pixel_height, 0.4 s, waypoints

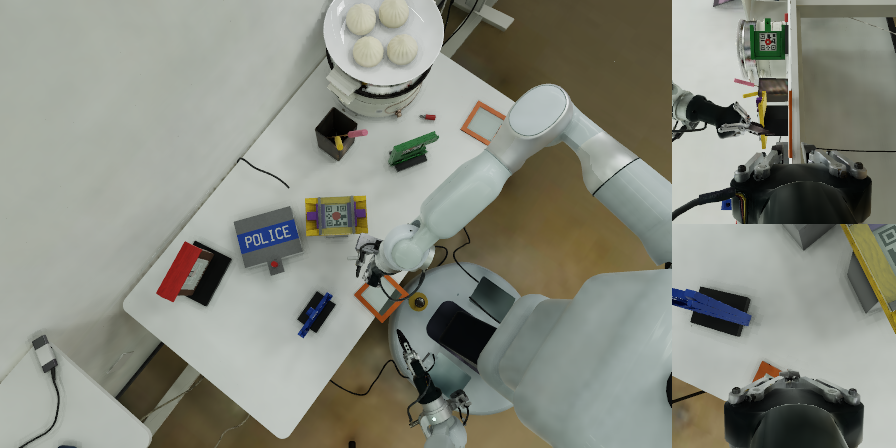R 77 1132 39, -25 95 -19, 34 27 90, 0. L 177 1174 -113, -42 -1 91, 0 100 1, 25. Camera 1176, 0 99 17, 100 0 0

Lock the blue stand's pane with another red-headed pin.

R380276082508509505530 L393323002499497500499
